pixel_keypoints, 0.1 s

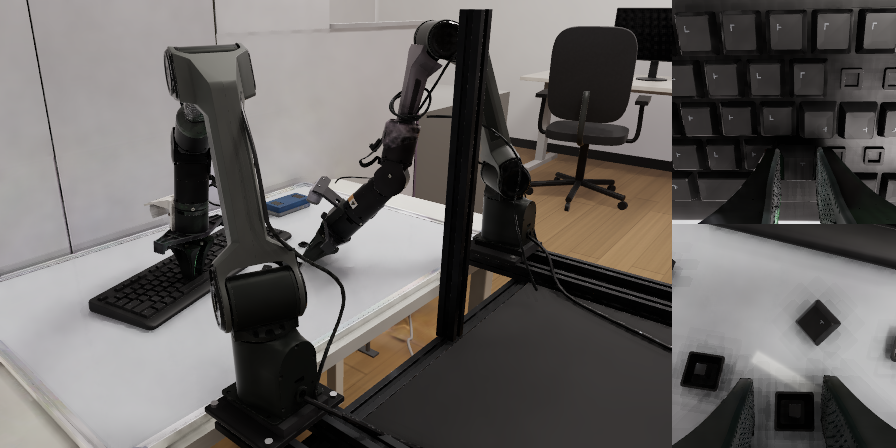R -49 56 1111, -68 63 38, 17 -37 92, 30. L -257 81 999, -8 93 35, 45 -28 85, 15. Camera 480, 0 -93 -36

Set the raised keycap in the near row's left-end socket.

R517485500473549502478536497 L356473500362564498351572502
